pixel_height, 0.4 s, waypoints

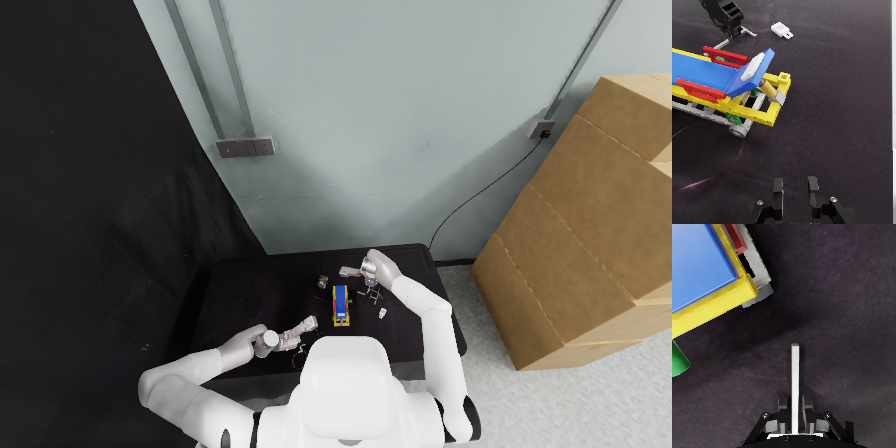R 130 1170 598, 0 100 0, 40 0 92, 15. L -93 1128 388, 71 64 30, 39 0 -92, 24. Camera 1181, -2 74 67, 100 3 0

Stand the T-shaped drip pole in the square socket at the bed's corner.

R369293033502500505499 L320338053500500500501
